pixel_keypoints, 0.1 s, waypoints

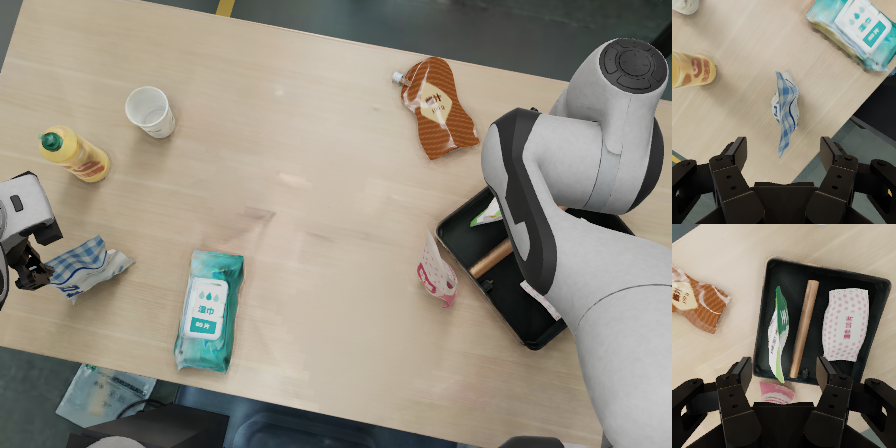R 313 -87 1052, 3 23 97, 75 64 -17, 58. L -433 36 1038, 0 19 98, 44 88 -17, 66. Camera 1300, 0 -19 -98

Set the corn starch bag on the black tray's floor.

R736370495693390495733437496 L164515500214579500190496500
